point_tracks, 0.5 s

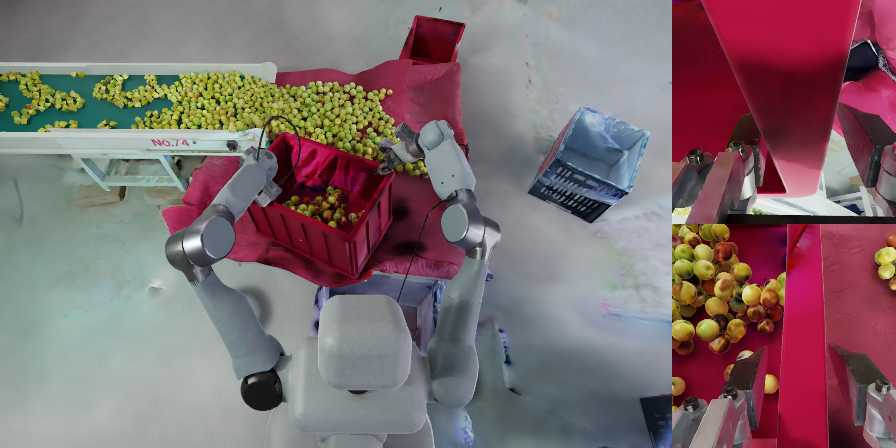R 141 -199 1296, -54 22 81, 43 -76 49, 42. L -333 -93 1275, -39 25 89, -56 70 -44, 42. Camera 1624, 0 -51 -86
0: (396.1, 158.2, 1.199)
1: (370.9, 176.1, 1.281)
2: (377.1, 164.6, 1.312)
10: (250.3, 187.2, 1.168)
11: (238.9, 204.2, 1.261)
12: (250.4, 192.8, 1.289)

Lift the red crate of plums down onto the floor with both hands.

0: (395.1, 159.3, 1.206)
1: (370.9, 175.8, 1.291)
2: (375.4, 167.2, 1.314)
10: (250.1, 187.4, 1.173)
11: (240.3, 202.4, 1.270)
12: (249.0, 194.0, 1.290)
